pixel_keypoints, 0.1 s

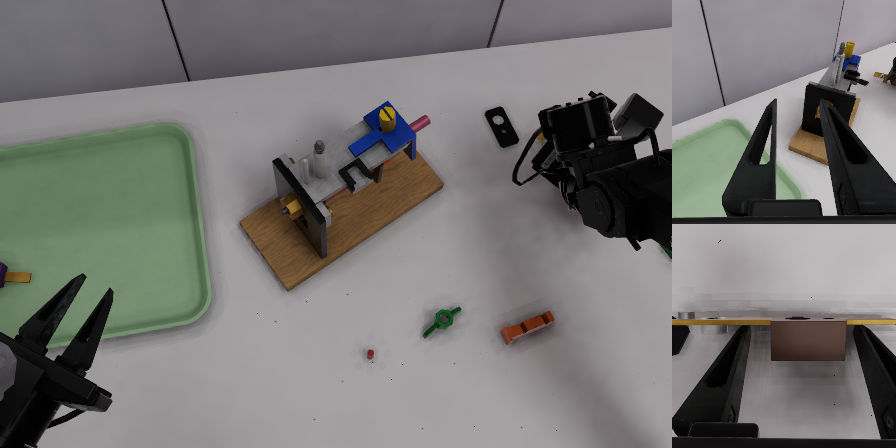R 297 -58 980, 22 -17 96, 79 61 -8, 63. L -209 63 679, 46 -83 32, 89 43 -17, 25. Camera 912, 0 -36 -93

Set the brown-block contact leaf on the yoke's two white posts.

R747448500726415499752445502 L176799500282629500234590501
